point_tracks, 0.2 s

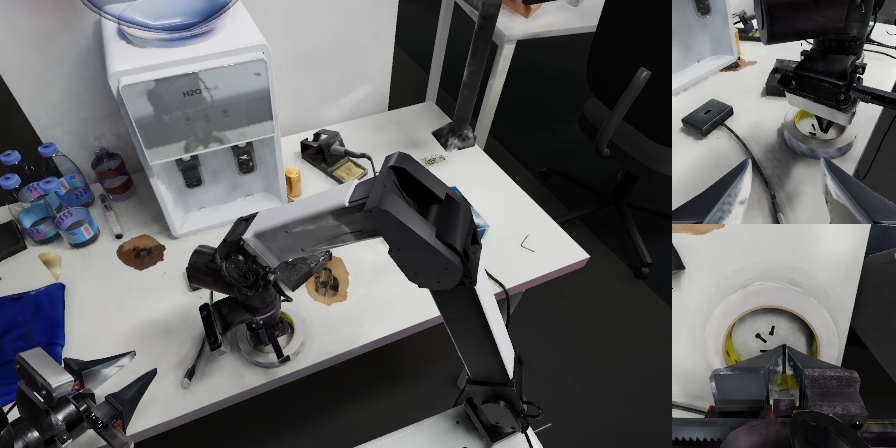R -109 190 746, 3 66 75, 43 67 -60, 3. L -258 187 584, 54 -37 75, 82 42 -39, 39. Camera 706, 0 -66 -75
0: (260.0, 299.3, 0.656)
1: (268.9, 331.7, 0.753)
2: (273.6, 343.1, 0.739)
10: (44.4, 432.5, 0.494)
11: (154.1, 379.0, 0.573)
12: (124.8, 354.5, 0.596)

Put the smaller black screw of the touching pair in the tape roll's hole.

0: (258.6, 299.7, 0.656)
1: (267.4, 333.4, 0.752)
2: (271.3, 343.2, 0.740)
10: (44.3, 432.4, 0.494)
11: (154.3, 379.0, 0.573)
12: (124.6, 354.2, 0.596)
